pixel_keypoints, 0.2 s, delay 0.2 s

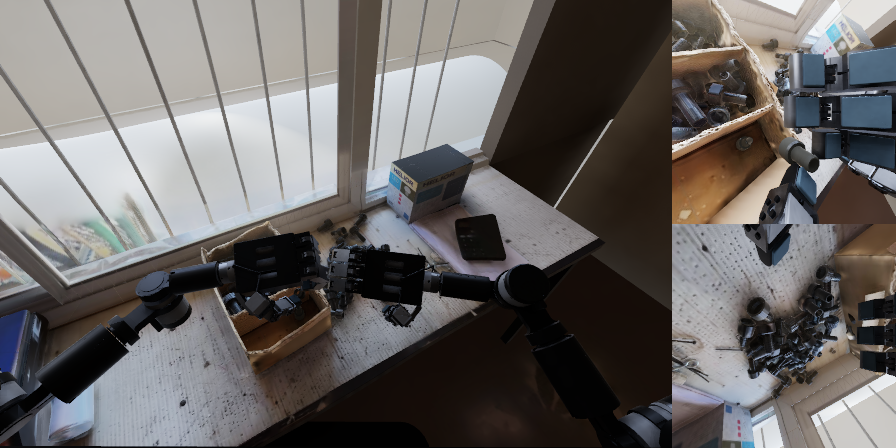R 90 173 781, 14 29 95, 67 67 -31, 114, tips -113 -42 144, -159 -170 131, -133 -192 130, -108 -212 122. L -72 156 714, 10 48 87, 66 -68 30, 0, tips -112 75 122, -96 95 110, -55 89 107, -33 107 96. Base. Camera 779, 0 -71 -71

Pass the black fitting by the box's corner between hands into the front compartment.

R535583511517568508550634502i499499499m499499499r499499499 L449586497465600503458610505t499500500i500501501m500500500 B500500500
